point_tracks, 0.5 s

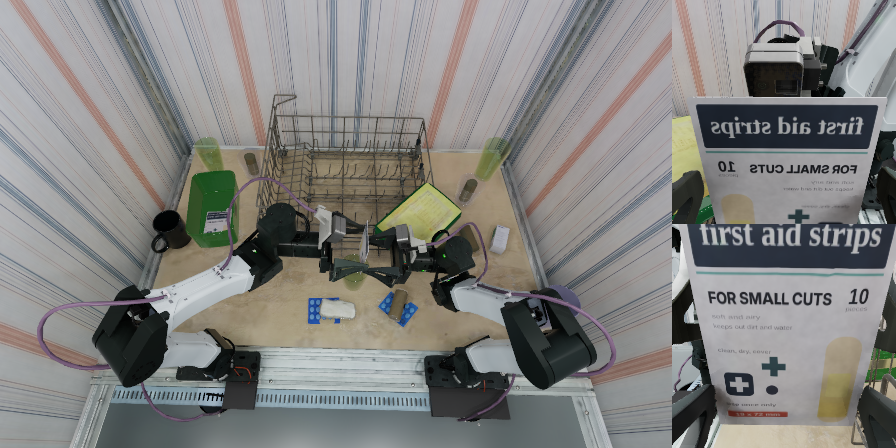R 69 70 785, -99 -7 -8, 2 -83 55, 74. L 56 50 752, 100 6 6, -1 82 -58, 90. Camera 952, 0 -54 -84
0: (419.7, 259.1, 0.794)
1: (367.6, 274.8, 0.759)
2: (366.4, 237.4, 0.811)
10: (305.7, 244.3, 0.745)
11: (362.9, 270.5, 0.720)
12: (361.4, 226.3, 0.784)

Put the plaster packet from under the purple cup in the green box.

0: (419.7, 259.0, 0.794)
1: (367.6, 273.8, 0.760)
2: (366.4, 238.4, 0.810)
10: (306.2, 240.4, 0.734)
11: (364.3, 266.8, 0.707)
12: (363.2, 220.7, 0.768)
